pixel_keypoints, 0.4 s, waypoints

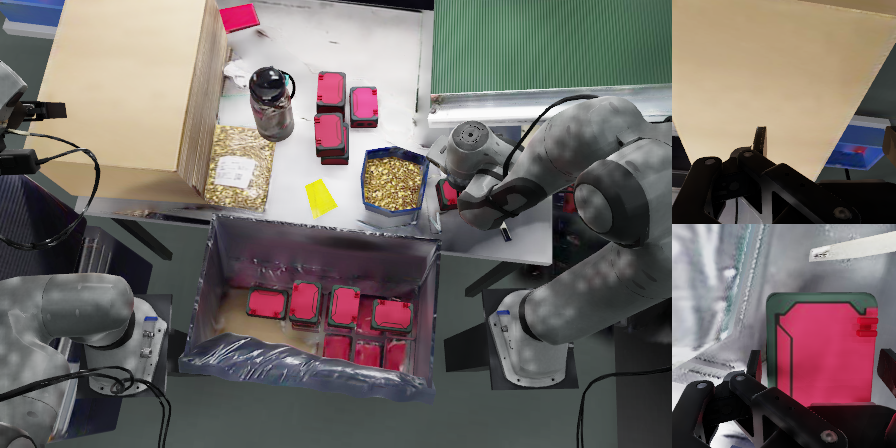R 314 -79 1354, 16 27 95, 14 95 -30, 88. L -553 -208 990, -2 -20 98, -100 3 -1, 88. Camera 1292, 1 -30 -96

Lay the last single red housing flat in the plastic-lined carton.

R626429500620435496625471505 L166333500175334500235332500
